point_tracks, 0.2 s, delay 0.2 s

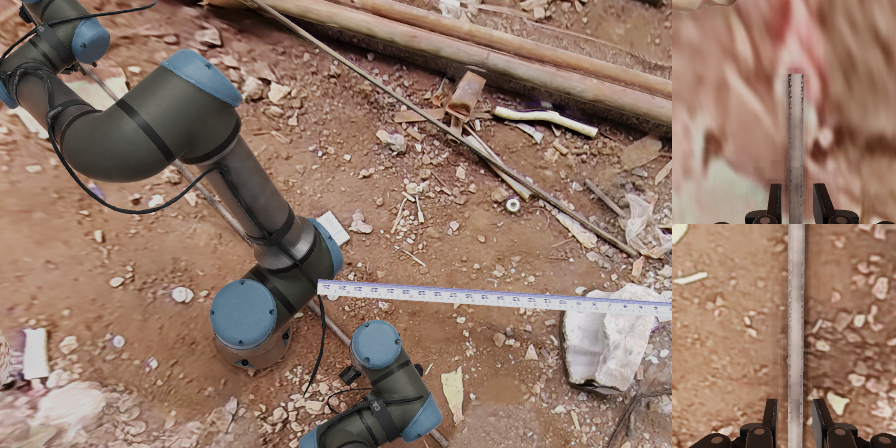R 61 260 1556, 0 27 96, -72 67 -18, 26. L -529 -335 1723, 0 27 96, 72 -67 19, 24. Camera 1608, 0 -27 -96
0: (370.5, 352.8, 1.441)
1: (376.5, 351.7, 1.560)
2: (359.5, 368.3, 1.552)
10: (68.4, 37.5, 1.607)
11: (94.2, 59.1, 1.727)
12: (78.1, 72.0, 1.718)

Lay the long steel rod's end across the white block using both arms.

0: (371.6, 354.3, 1.460)
1: (383.3, 347.5, 1.582)
2: (354.9, 375.5, 1.568)
10: (71.6, 43.2, 1.626)
11: (102.9, 59.2, 1.749)
12: (74.8, 81.9, 1.734)
